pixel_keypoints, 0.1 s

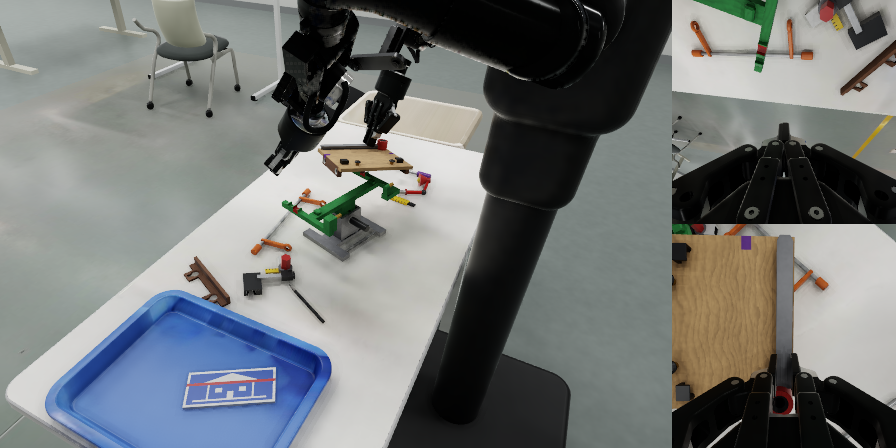R 82 -204 1138, -36 87 33, -38 -46 80, 16. L -113 -105 888, -43 41 80, -48 65 -59, 0. Camera 677, 1 -80 -60

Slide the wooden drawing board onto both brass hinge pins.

R541305452528382465522378452 L464364500
